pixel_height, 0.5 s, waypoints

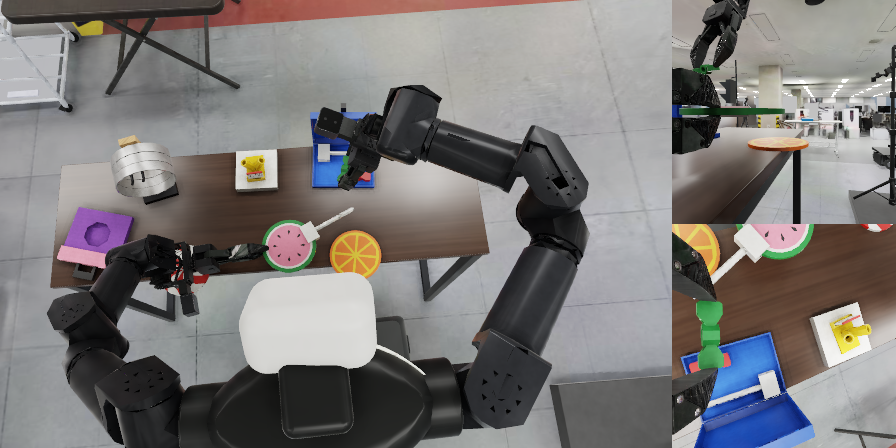R 7 1082 472, -33 94 11, 26 -2 97, 68. L -189 1178 302, 98 0 18, 0 100 -1, 7. Camera 1269, -1 95 30, 100 1 0

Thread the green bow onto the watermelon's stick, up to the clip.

R353185152493455501459 L264250090500500500493
